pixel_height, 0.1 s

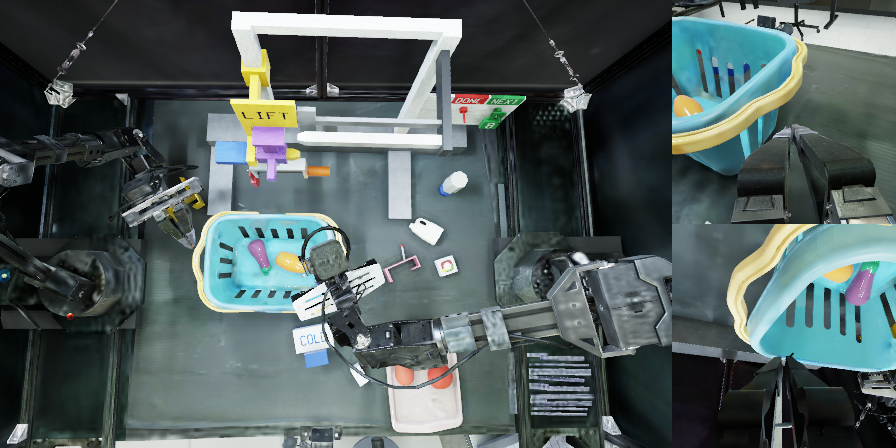R 3 726 36, -29 73 62, -91 -1 -41, 0. L -261 796 82, 47 22 -86, -88 0 -48, 0. Camera 899, 3 99 14, 100 -3 0

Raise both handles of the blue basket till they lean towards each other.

R344269170516496508500 L188239103500500500500
